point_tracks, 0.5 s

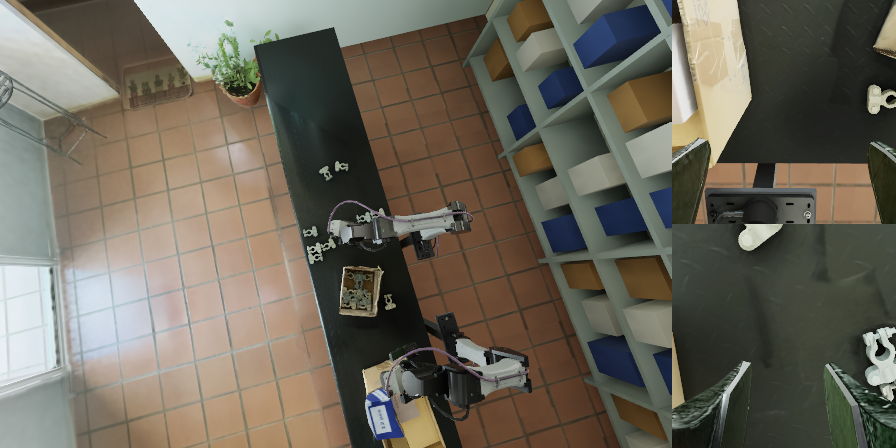R 59 50 1172, -51 7 86, 12 -98 15, 39. L 214 452 936, -50 29 82, -24 -95 19, 87. Camera 1331, 0 -18 -98
0: (368.8, 235.3, 1.069)
1: (349.8, 243.7, 1.168)
2: (351.5, 229.1, 1.176)
10: (431.4, 369.4, 0.838)
11: (398.0, 347.7, 0.946)
12: (407.5, 382.6, 0.926)

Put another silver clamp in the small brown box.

0: (366.2, 213.4, 1.096)
1: (347.1, 224.9, 1.189)
2: (347.7, 210.6, 1.200)
10: (431.4, 369.4, 0.838)
11: (398.0, 347.8, 0.946)
12: (407.5, 382.6, 0.926)
